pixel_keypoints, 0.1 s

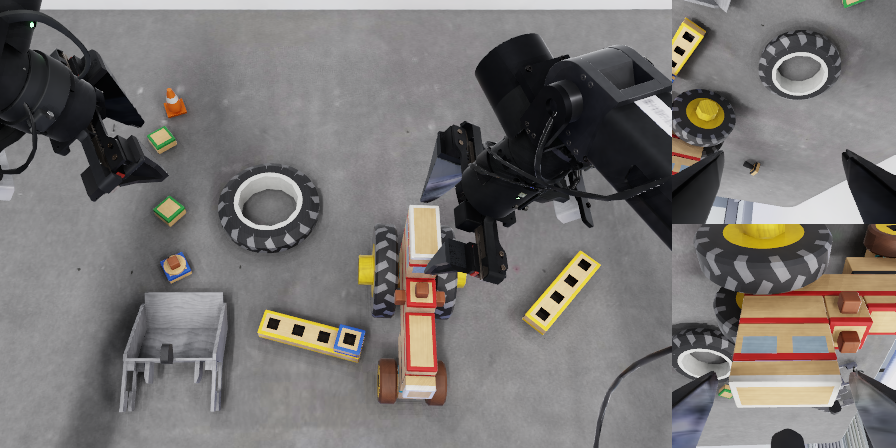R 98 9 618, -45 45 77, -3 85 -52, 83. L -187 -77 585, 45 24 86, -46 -76 46, 74. Camera 716, 1 -51 -86

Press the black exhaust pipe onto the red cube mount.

R677418491594444494600577490 L205305500296334502328438498
